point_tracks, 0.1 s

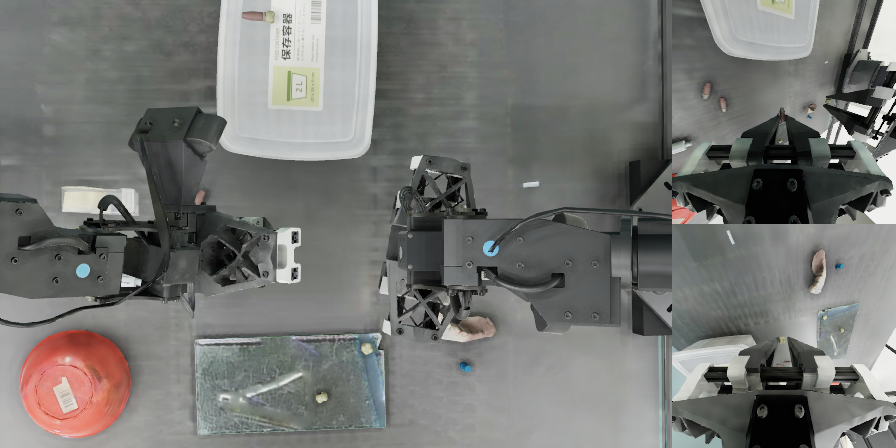R 67 22 742, -10 2 100, -18 98 -3, 11. L -59 23 750, 55 -3 84, 84 3 -55, 7. Camera 859, 8 -1 -100
0: (436.4, 249.5, 0.622)
1: (410.7, 231.2, 0.742)
2: (405.0, 263.8, 0.741)
10: (183.1, 256.1, 0.650)
11: (285.0, 249.0, 0.743)
12: (262.0, 247.7, 0.758)

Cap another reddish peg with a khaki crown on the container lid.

0: (409.2, 258.9, 0.603)
1: (385.9, 244.4, 0.723)
2: (382.5, 266.2, 0.722)
10: (154.2, 258.6, 0.667)
11: (279.2, 264.0, 0.734)
12: (269.1, 252.6, 0.748)
